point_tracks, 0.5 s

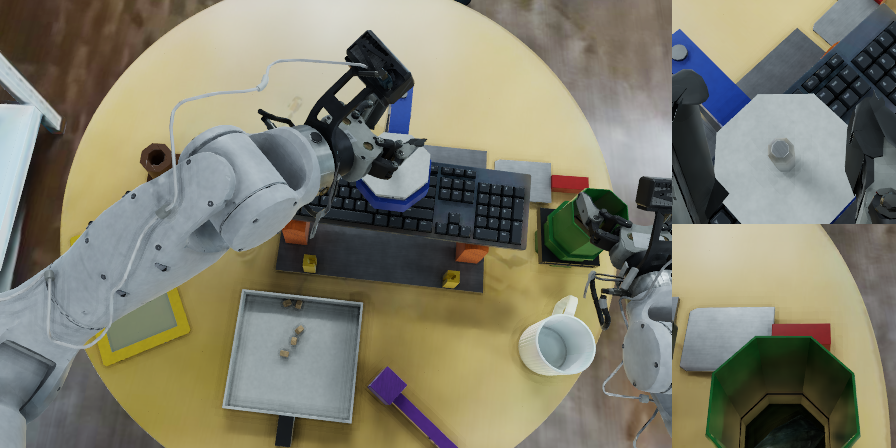R 398 -37 744, 8 -76 64, 100 8 -3, 114. L 77 -118 657, 69 -35 63, 62 74 -27, 51. Camera 918, 0 -31 -95
0: (649.3, 268.1, 0.667)
1: (574.8, 193.7, 0.746)
2: (672.4, 201.0, 0.742)
10: (330.4, 153.1, 0.581)
11: (417.9, 147.7, 0.648)
12: (380.3, 107.5, 0.666)

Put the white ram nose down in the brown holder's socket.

0: (649.3, 268.1, 0.667)
1: (574.5, 193.8, 0.746)
2: (672.7, 200.9, 0.742)
10: (335.2, 161.8, 0.608)
11: (420.1, 153.5, 0.672)
12: (384.4, 115.3, 0.691)
